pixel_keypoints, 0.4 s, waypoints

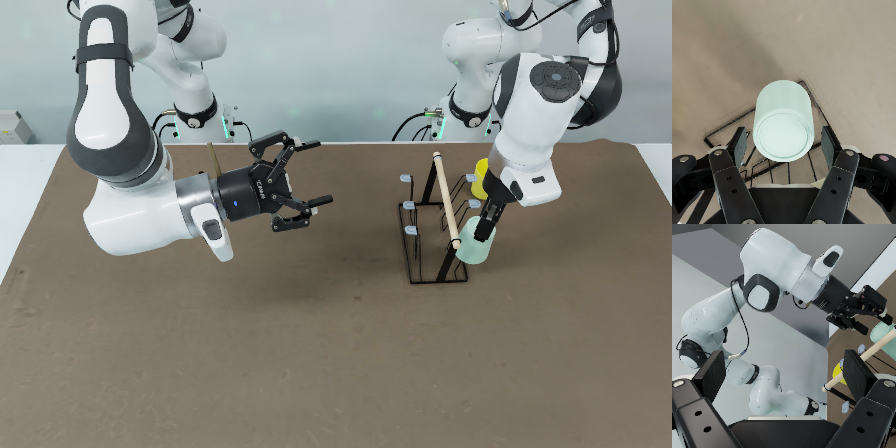R -15 -83 685, 95 -28 15, 20 89 40, 88. L 298 2 885, -1 58 81, -49 71 -51, 71. Camera 880, 1 -59 -81

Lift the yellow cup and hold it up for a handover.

R415452500483368499498470501 L685363445657451459669415447
